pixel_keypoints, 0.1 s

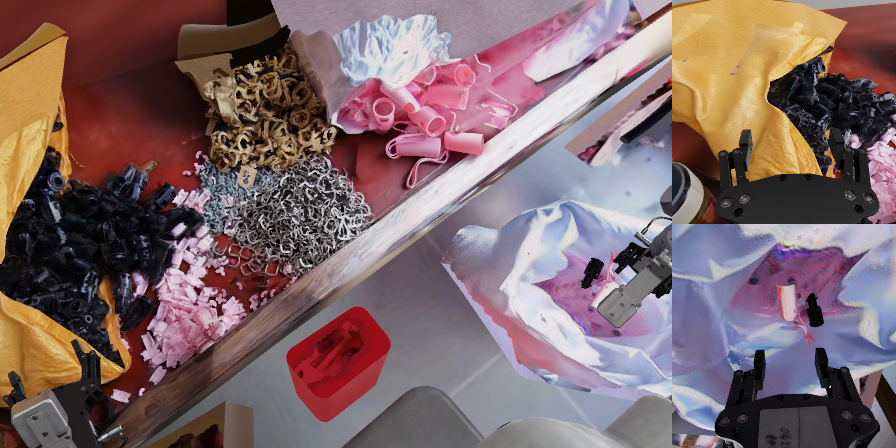R 472 84 1272, 0 33 94, -72 -65 23, 46. L -334 168 942, -48 -69 54, 87 -46 19, 70. Camera 1104, 0 -34 -94

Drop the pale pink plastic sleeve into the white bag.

done
